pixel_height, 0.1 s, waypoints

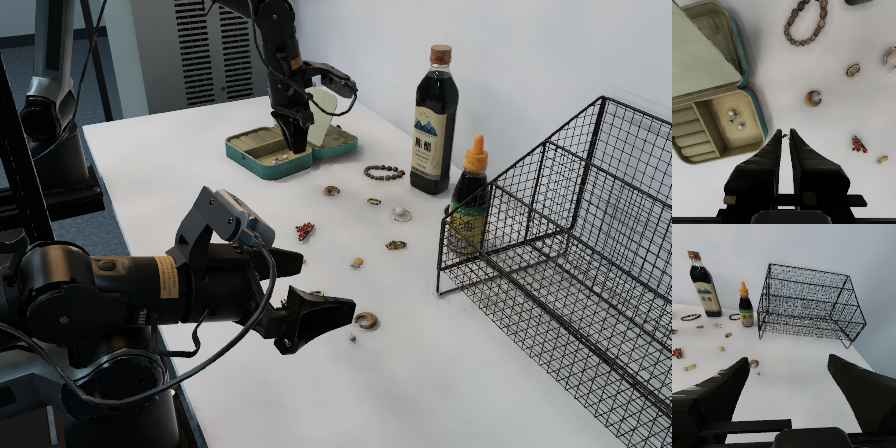R -21 357 459, 86 30 42, 47 -13 -87, 100. L -66 429 938, 11 99 4, 44 -1 -90, 8. Camera 507, 0 53 85, 100 0 0

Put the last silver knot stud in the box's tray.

R314285150 L288131068499496497496
